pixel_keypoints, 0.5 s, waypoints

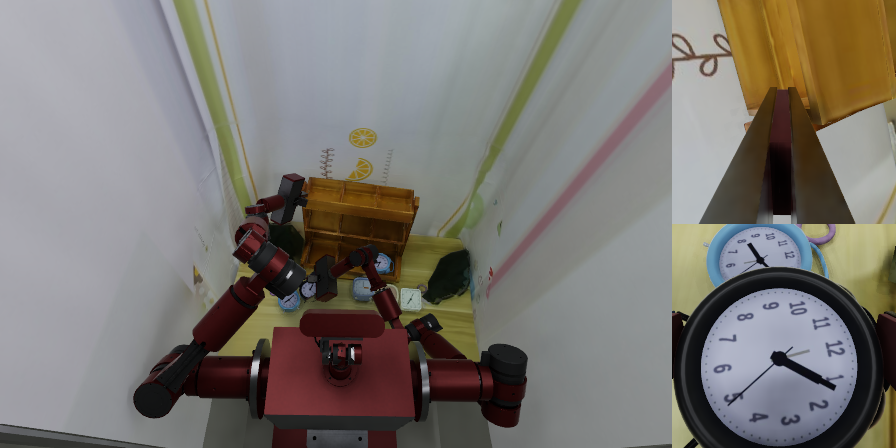R -105 255 1419, -62 48 62, -6 -82 57, 86. L -115 -105 1274, 40 -22 89, -32 88 36, 0. Camera 1401, 2 -57 -82

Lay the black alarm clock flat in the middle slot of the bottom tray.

R502579484482591513490572492 L450464500467460500469452500
